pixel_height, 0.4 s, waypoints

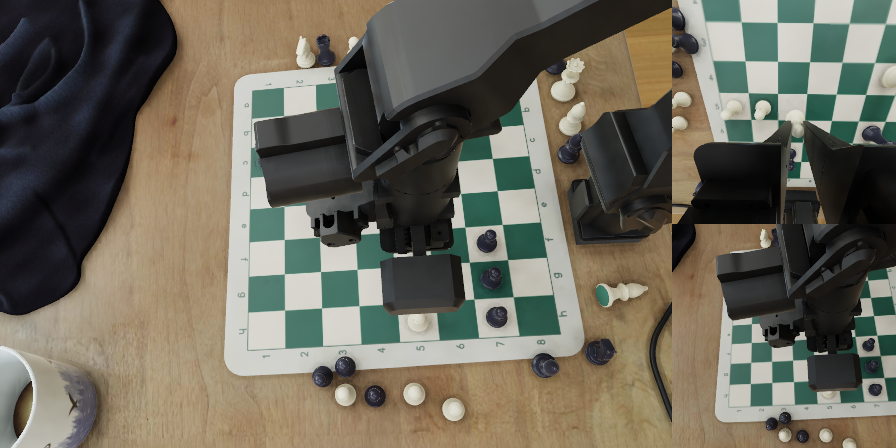R 21 496 178, 0 100 0, -4 0 100, 9. Camera 563, -10 93 35, 99 10 0

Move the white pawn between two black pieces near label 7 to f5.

R413232055501500501491
